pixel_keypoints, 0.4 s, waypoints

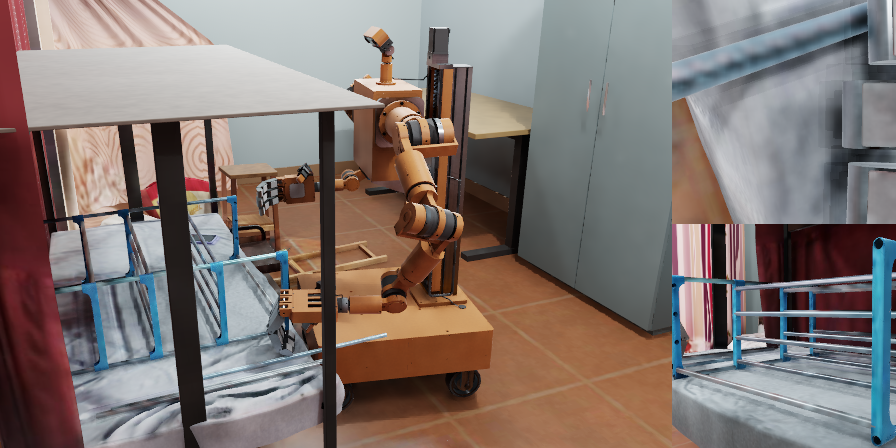R -179 -140 2566, 23 22 -95, 56 -83 -6, 114, tips -130 -31 146, -226 -161 109, -204 -194 105, -175 -219 94. L -106 317 1867, 8 83 55, -65 46 -60, 35, tips -135 61 127, -130 103 125, -106 129 124, -84 155 107. Base. Camera 964, 0 -94 -34

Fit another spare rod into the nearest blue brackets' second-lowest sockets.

R451440500447467500464429500t499499500i501500500m500500500r500500500 L461616501459669502470656500t500500500i500500500m501500501r500500500 B500500501
